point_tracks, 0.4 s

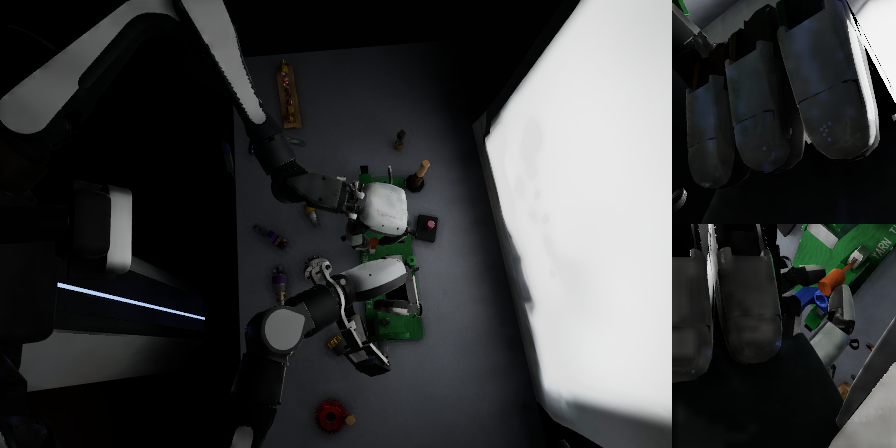R 97 170 641, 27 62 73, -65 68 -34, 89, tips 28 131 70, 32 14 79, 22 72 5, 35 72 -11, 50 70 -24. L 77 39 790, 5 89 45, 100 -7 2, 16, tips 38 -92 70, 37 -49 71, 19 -71 12, 34 -70 -2, 41 -78 -26. Camera 866, 0 -29 -96
0: (381.5, 291.0, 0.553)
1: (414.1, 302.7, 0.660)
2: (374.3, 353.3, 0.623)
3: (0.028, 0.131, 0.070)
4: (0.032, 0.014, 0.079)
5: (0.022, 0.072, 0.005)
6: (0.035, 0.072, -0.011)
7: (0.050, 0.070, -0.024)
10: (373.5, 188.4, 0.736)
11: (382.9, 242.8, 0.790)
12: (365.3, 244.1, 0.790)
13: (0.038, -0.092, 0.070)
14: (0.037, -0.049, 0.071)
15: (0.019, -0.071, 0.012)
16: (0.034, -0.070, -0.002)
17: (0.041, -0.078, -0.026)

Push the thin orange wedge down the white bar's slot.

0: (381.4, 291.0, 0.553)
1: (414.9, 301.6, 0.661)
2: (373.2, 354.7, 0.622)
3: (0.028, 0.130, 0.070)
10: (373.5, 190.3, 0.746)
11: (378.6, 244.1, 0.801)
12: (369.0, 244.8, 0.801)
